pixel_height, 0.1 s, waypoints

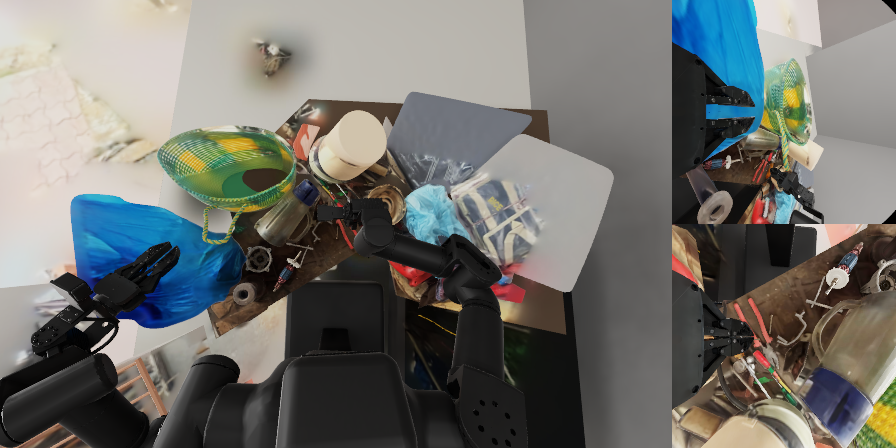R 43 876 150, -14 99 2, -4 -2 100, 2. L -422 614 26, 36 58 74, 90 -2 -43, 21. Camera 967, 0 99 15, 100 0 0

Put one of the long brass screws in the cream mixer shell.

R372207157501495494498 L171250353500500500499
